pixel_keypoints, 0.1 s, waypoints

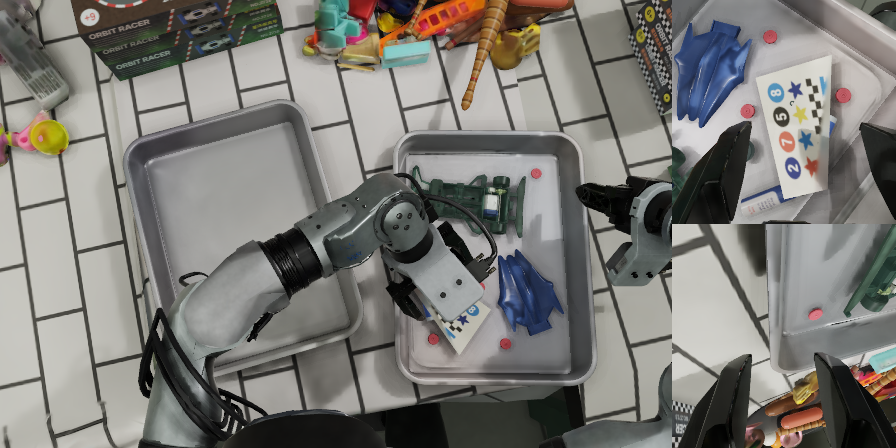R 314 -40 733, -26 -27 93, -96 -6 -29, 34. L 125 84 711, 43 60 68, -80 61 -2, 66. Camera 779, 0 -18 -98

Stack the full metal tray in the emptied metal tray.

R835490500776454499742450501 L567527476563636497631580485
